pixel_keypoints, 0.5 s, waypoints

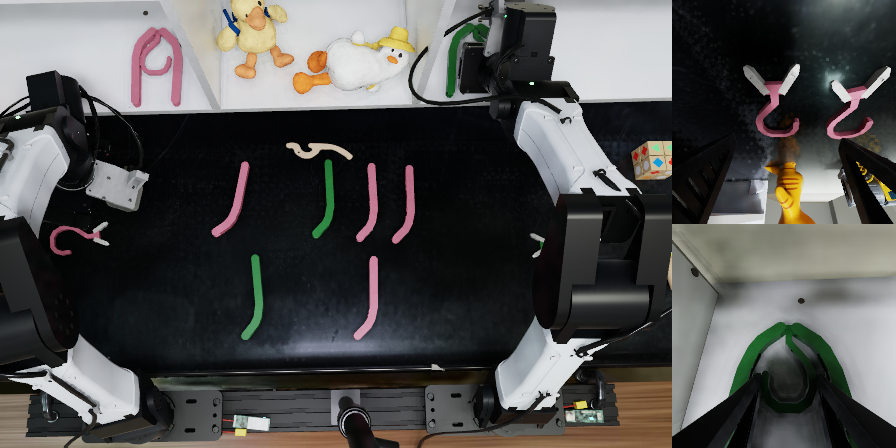R 223 -259 872, -6 -50 86, 100 -2 6, 46. L -401 -51 883, -33 23 92, -13 95 -28, 91. Camera 891, 1 -24 -97

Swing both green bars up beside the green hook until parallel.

R668282503637250504650250501 L235412493232500494250396493
